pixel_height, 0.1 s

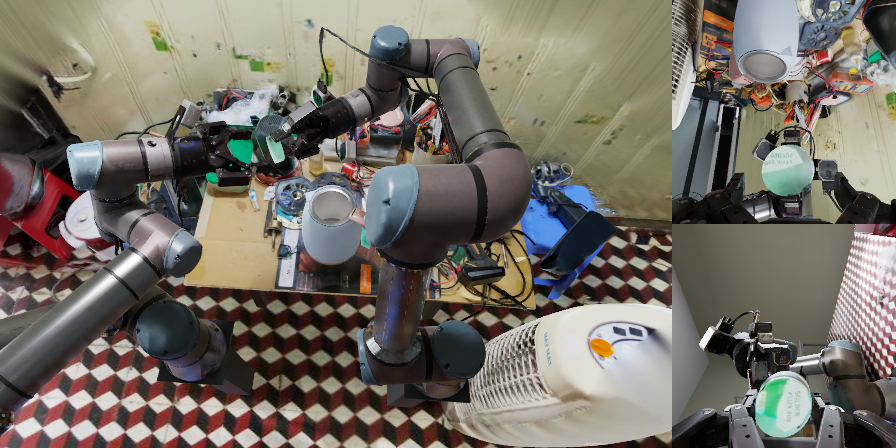R -108 641 541, -83 0 -56, 0 100 0, 54. L -144 627 521, 84 34 42, -44 0 90, 87. Camera 1069, 2 87 49, 100 -2 0

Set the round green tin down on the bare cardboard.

R278147428500500500460 L265149437500500501495
